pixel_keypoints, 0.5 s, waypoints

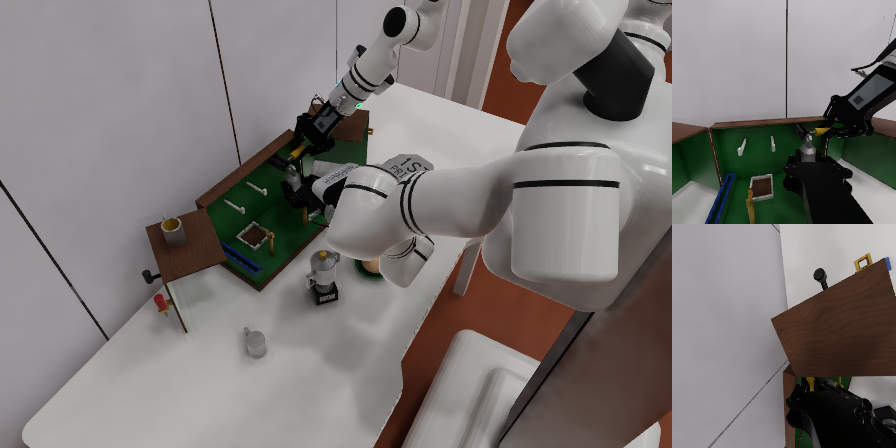R -72 -150 1044, -59 52 62, 69 73 4, 13. L -84 -82 1037, -62 -40 68, 77 -47 42, 31. Camera 849, 0 -66 -76

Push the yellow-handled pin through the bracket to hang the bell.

R499331500460382500469396500 L491469503463430501448444506
